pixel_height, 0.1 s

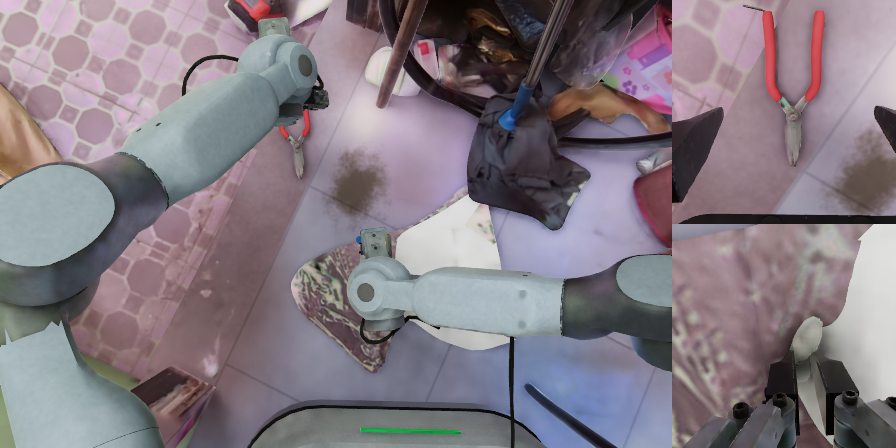R 112 1043 -19, 13 99 4, 98 -13 11, 12. L -70 921 287, -2 99 15, 99 0 12, 92. Camera 1113, 2 100 8, 100 -2 0

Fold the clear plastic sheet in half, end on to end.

R384276075498500512514 L290109192500500500499
